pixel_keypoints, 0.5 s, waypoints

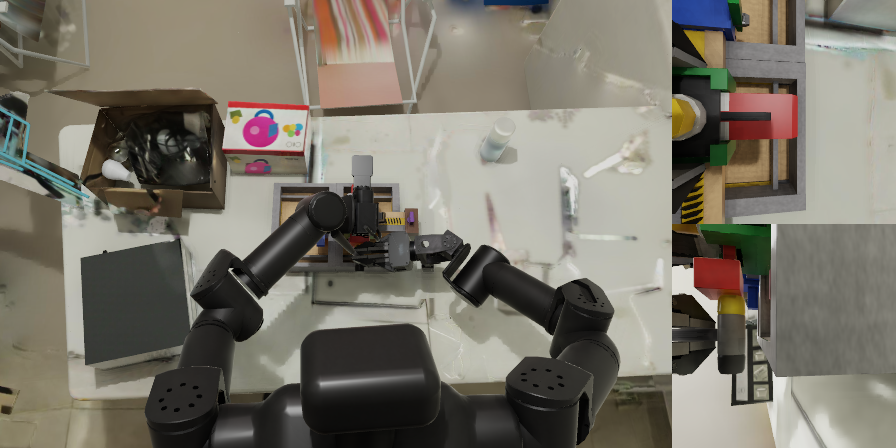R 54 72 1240, -96 9 26, 0 95 -32, 11. L 58 -12 1300, 2 7 100, 100 1 -2, 76. Camera 1308, -1 -33 -94

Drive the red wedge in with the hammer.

R574535501524533500523545503 L525486500535493500512492500
